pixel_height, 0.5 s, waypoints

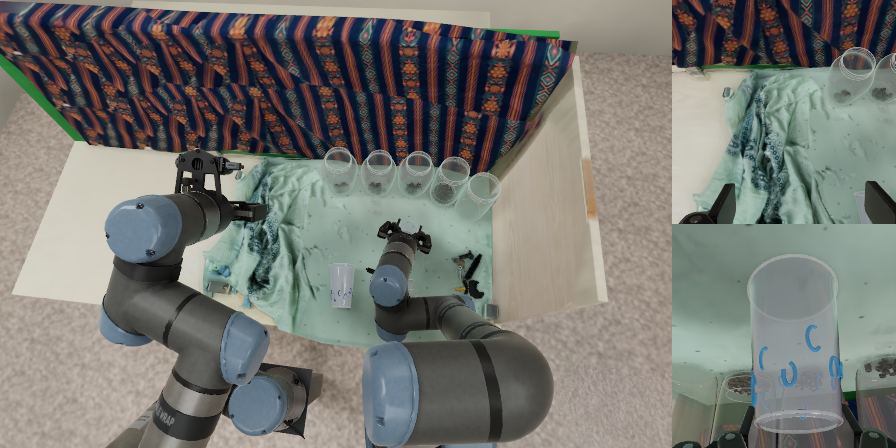R 144 987 358, 28 67 69, -93 0 37, 58. L -237 664 291, 5 88 47, 99 0 -11, 87. Camera 1097, -6 93 35, 100 6 0

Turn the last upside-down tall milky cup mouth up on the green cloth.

R408229093500500500499 L237206433500500500501
